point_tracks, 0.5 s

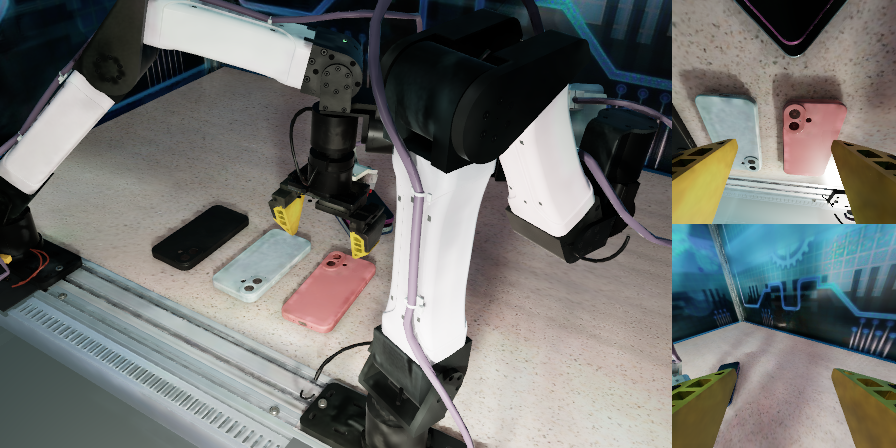R 257 -109 805, -14 -53 84, 99 -1 16, 92. L -16 20 854, -8 83 55, 88 32 -35, 92. Camera 556, 1 -82 -57
0: (577.3, 184.1, 0.705)
1: (493.5, 139.1, 0.796)
2: (574.8, 140.2, 0.814)
10: (331.2, 160.9, 0.788)
11: (361.1, 252.1, 0.835)
12: (289.7, 225.4, 0.874)

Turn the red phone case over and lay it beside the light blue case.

0: (577.3, 184.1, 0.705)
1: (493.1, 139.1, 0.796)
2: (575.1, 140.2, 0.814)
10: (272.6, 92.0, 0.868)
11: (312.8, 171.4, 0.927)
12: (238.7, 165.9, 0.938)
